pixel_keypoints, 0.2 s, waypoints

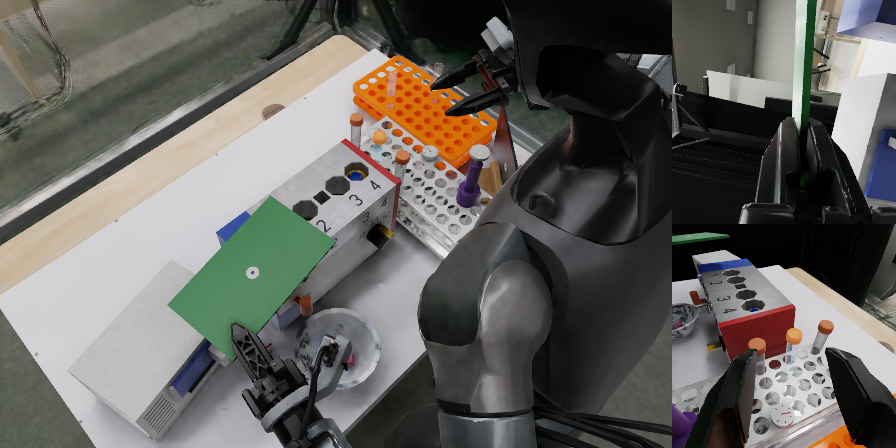R 153 -176 813, -93 38 4, -30 -79 53, 45. L -106 118 633, -58 -70 41, 9 45 89, 4. Camera 773, 0 -55 -84

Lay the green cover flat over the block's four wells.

R688263497618339497598289500 L502746544445619537442610544
